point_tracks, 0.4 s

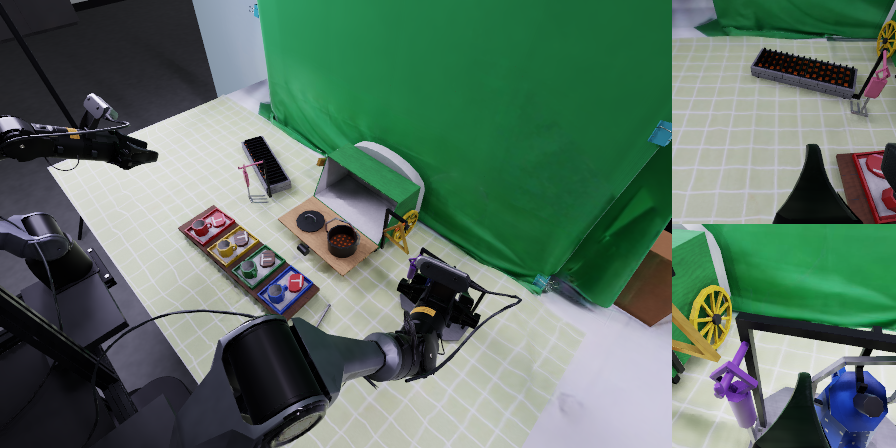R 213 115 682, 49 -31 81, 85 39 -36, 57. L -417 -161 782, 59 -6 81, 70 53 -47, 44. Camera 698, 0 -66 -75
0: (429.6, 316.6, 0.584)
1: (427.9, 274.9, 0.696)
2: (466.6, 292.9, 0.668)
10: (83.0, 144.6, 0.685)
11: (153.1, 157.4, 0.767)
12: (139.9, 144.7, 0.797)

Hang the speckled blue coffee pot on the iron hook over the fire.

0: (428.2, 319.5, 0.595)
1: (428.7, 278.9, 0.705)
2: (461.5, 294.2, 0.682)
10: (83.9, 144.5, 0.687)
11: (153.6, 158.0, 0.769)
12: (140.5, 145.1, 0.799)
